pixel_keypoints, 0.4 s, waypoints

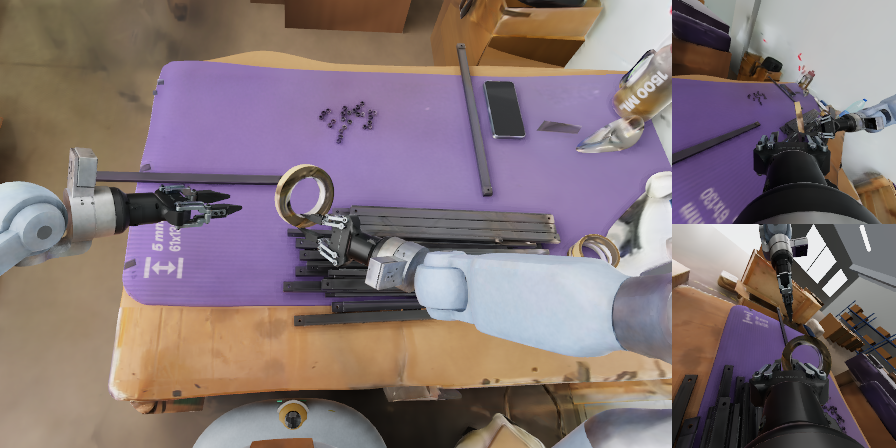R -61 -3 785, -76 -31 57, 22 -95 -23, 23. L -185 -38 737, 77 -10 63, 60 45 -66, 46. Camera 863, 9 -39 -91

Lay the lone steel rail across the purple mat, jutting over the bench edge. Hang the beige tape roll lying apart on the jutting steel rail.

R512538498458518493462493495 L333492483414488475395466484
